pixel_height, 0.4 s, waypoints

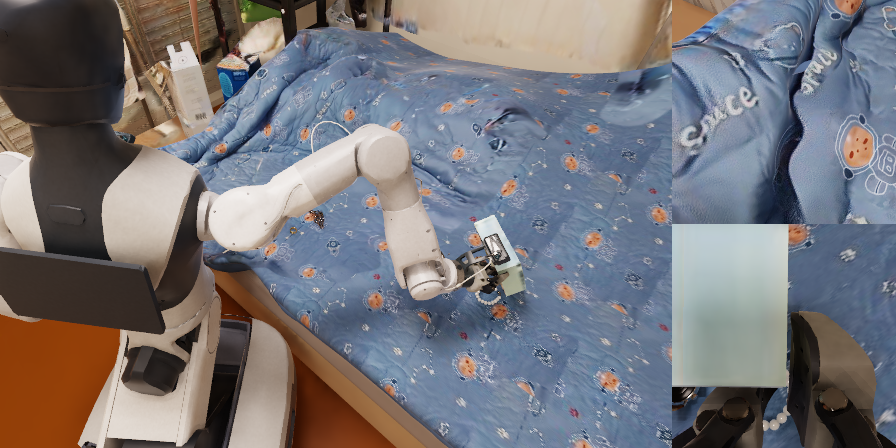R 426 836 560, 93 31 20, 18 9 -98, 2. L -600 823 1006, 23 27 93, 97 0 -24, 126. Camera 1012, 0 75 66, 100 0 0

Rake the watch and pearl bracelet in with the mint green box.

R502251256499501510498
